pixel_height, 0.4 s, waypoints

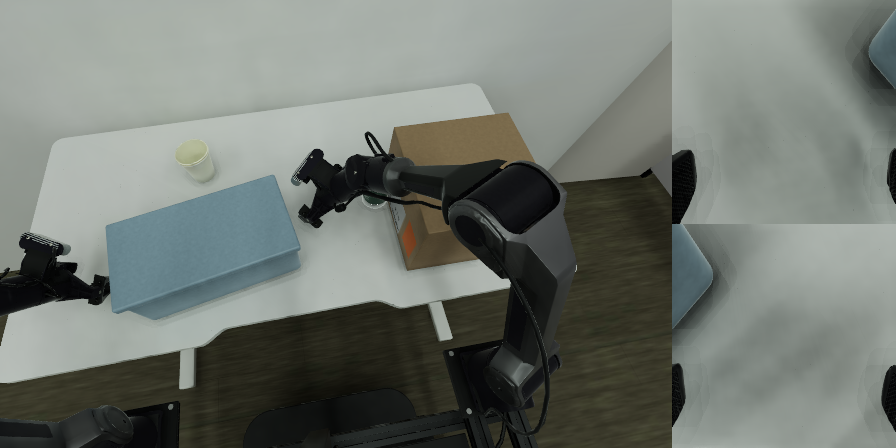R -45 645 389, -44 86 28, 54 0 84, 99. L -494 650 216, 13 86 50, 97 0 -26, 100. Camera 688, 0 89 45, 100 0 0

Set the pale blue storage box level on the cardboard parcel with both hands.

R315201040501501500501 L094273038501500499500
